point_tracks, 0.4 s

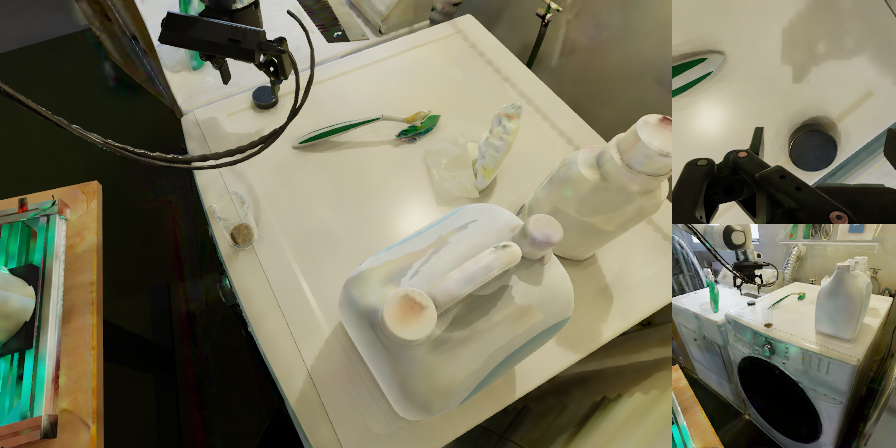R -147 -238 647, -2 45 89, -96 -27 11, 88. Camera 542, 0 -45 -89
0: (237.0, 23.6, 0.540)
1: (280.9, 95.0, 0.641)
2: (223.4, 80.8, 0.653)

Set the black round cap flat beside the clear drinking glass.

0: (246.9, 24.6, 0.553)
1: (290.6, 92.6, 0.654)
2: (233.0, 82.4, 0.666)
